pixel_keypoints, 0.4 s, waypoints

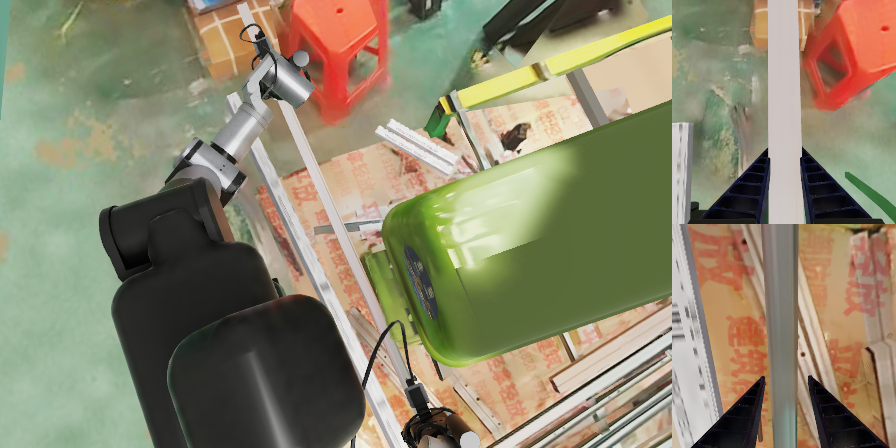R 203 446 1041, -5 6 100, 92 -39 6, 44. L -162 -380 1220, -19 -29 94, 92 -39 7, 28. Camera 1157, 0 -19 -98

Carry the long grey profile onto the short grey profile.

R598813516574790515596775514 L445293500444291499438295501
